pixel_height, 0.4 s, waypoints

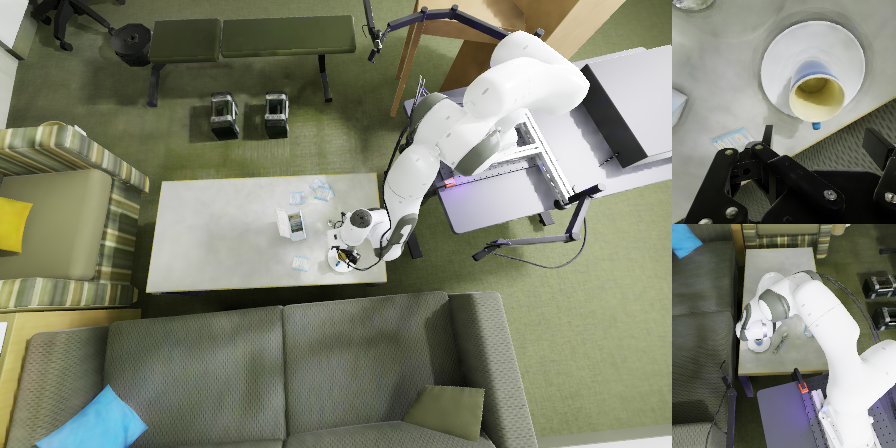R 24 1135 185, -18 97 -19, 76 1 -65, 87. Camera 1251, 0 96 28, 100 0 0

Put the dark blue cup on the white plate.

R343253132500503496499
